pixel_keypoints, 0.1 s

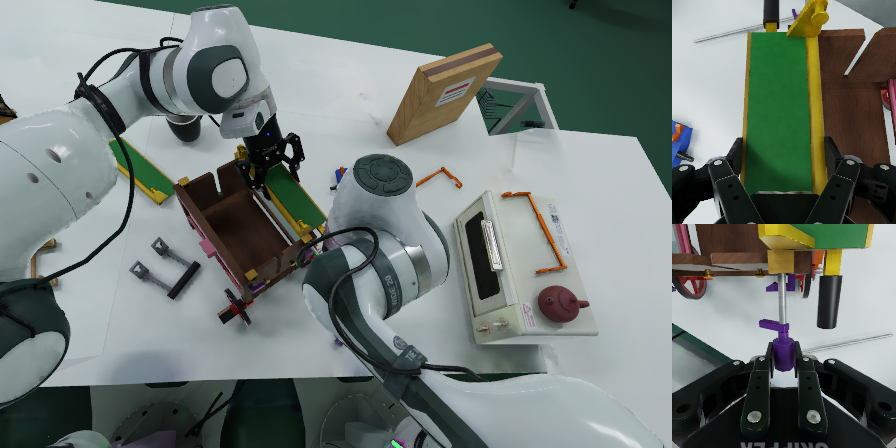R -8 96 689, -18 45 88, 77 -50 41, 22. L -118 -78 742, 20 73 66, -77 53 -35, 73. Camera 868, 19 -42 -89

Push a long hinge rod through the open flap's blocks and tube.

R500521508484560515492552501 L429375502438457511458439492
